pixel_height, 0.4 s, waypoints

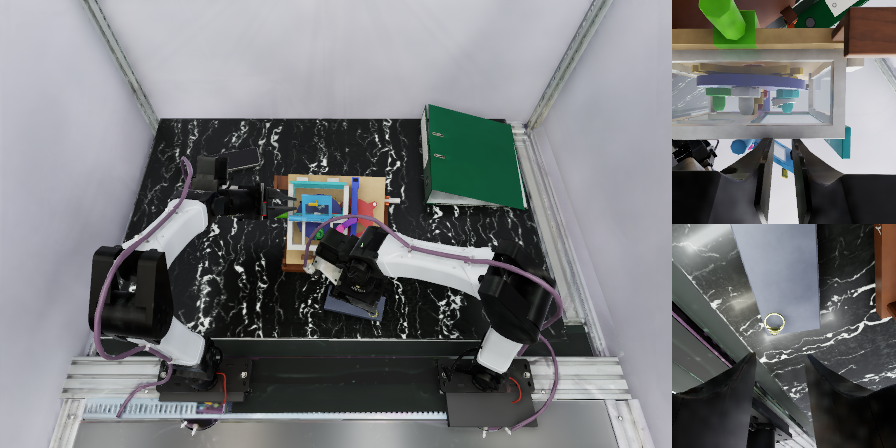R 72 889 329, -6 100 6, 38 -4 93, 40. L -113 787 523, 73 58 37, 3 -57 82, 16. Camera 968, -1 86 51, 100 1 0

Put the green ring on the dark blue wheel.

R372306059495495496499 L289203181500500500501
